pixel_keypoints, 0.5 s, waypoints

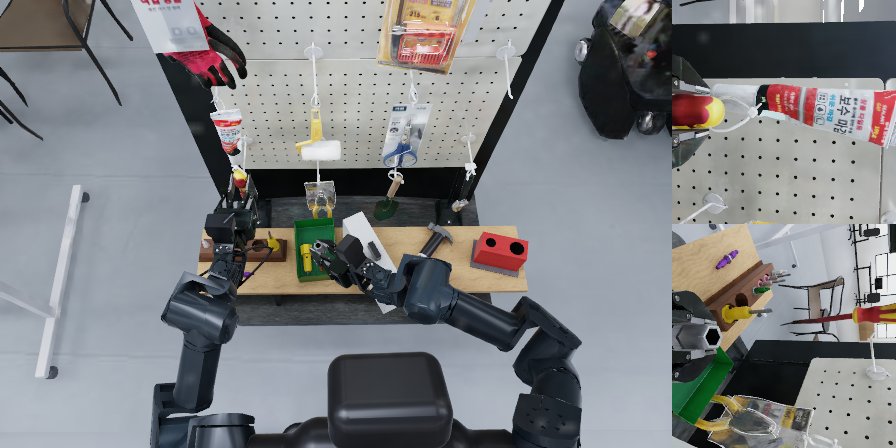R -41 61 1137, -70 -36 62, 64 -70 32, 20. L -205 -88 1020, 5 -90 43, 100 4 -4, 30. Camera 1322, -2 -44 -90

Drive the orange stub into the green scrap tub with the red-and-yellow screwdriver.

R519570501481544504486534498 L405524575413453573404453571
